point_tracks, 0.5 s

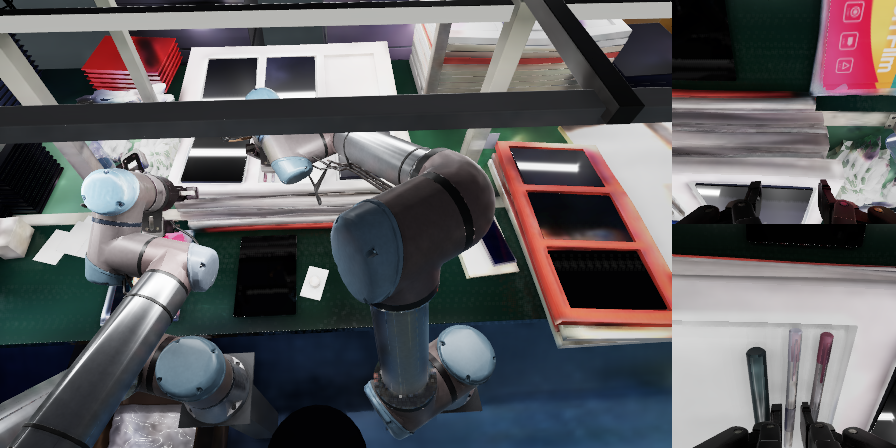R -176 -183 1057, -9 18 98, -99 3 -10, 17. L -377 -71 908, -4 -7 100, -100 4 -4, 50. Camera 972, 1 -56 -83
0: (270.1, 142.4, 0.940)
1: (280.0, 159.0, 1.059)
2: (266.8, 159.1, 1.055)
10: (158.4, 193.9, 0.789)
11: (165.3, 195.0, 0.907)
12: (194.5, 193.8, 0.909)

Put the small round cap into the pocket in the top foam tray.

0: (278.3, 155.7, 0.860)
1: (288.2, 172.2, 0.979)
2: (273.8, 172.9, 0.975)
10: (158.4, 194.0, 0.789)
11: (165.2, 195.1, 0.907)
12: (194.6, 193.9, 0.909)
